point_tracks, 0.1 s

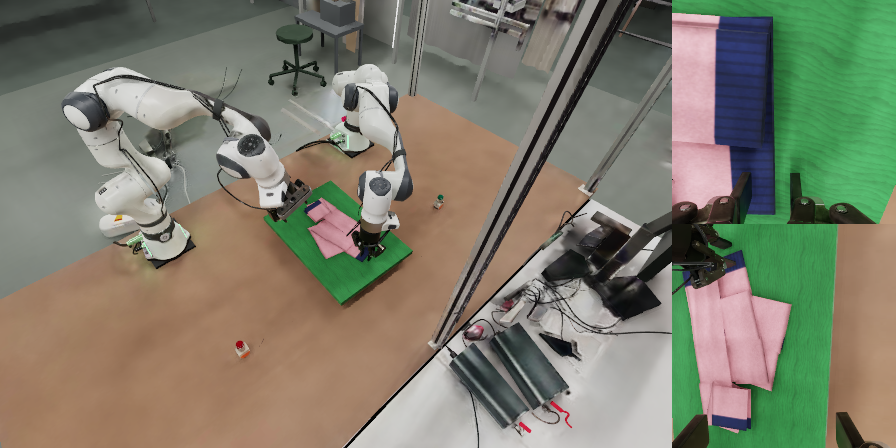R -136 -41 1218, 22 46 86, -71 68 -19, 88. L 113 118 1381, -5 68 73, 81 46 -37, 31. Camera 1219, 0 -65 -76
0: (282.7, 192.5, 1.115)
1: (306.8, 200.9, 1.228)
2: (283.4, 222.8, 1.208)
10: (369.7, 234.4, 1.293)
11: (371.6, 258.6, 1.372)
12: (360.3, 252.0, 1.391)

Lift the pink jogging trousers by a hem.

10: (369.8, 233.8, 1.291)
11: (371.4, 257.9, 1.370)
12: (360.7, 251.7, 1.388)
